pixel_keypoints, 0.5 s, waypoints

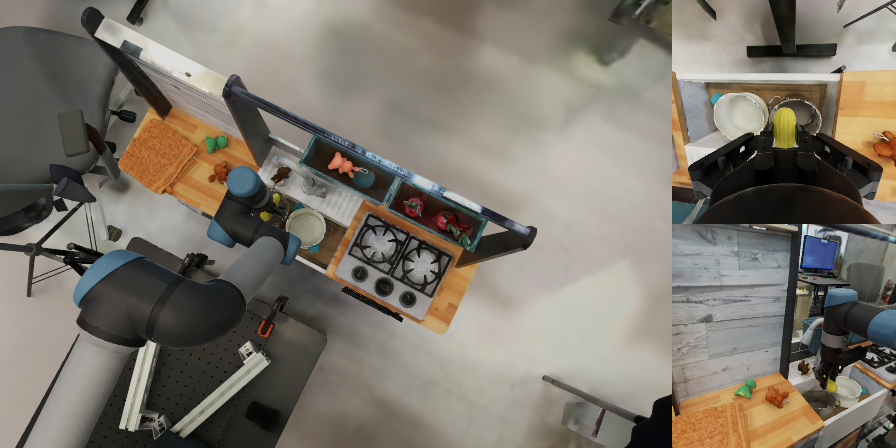R -200 -45 1433, 8 20 98, -89 -42 16, 30. Camera 1615, 0 -12 -99

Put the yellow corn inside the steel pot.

R420460503431479504425474501
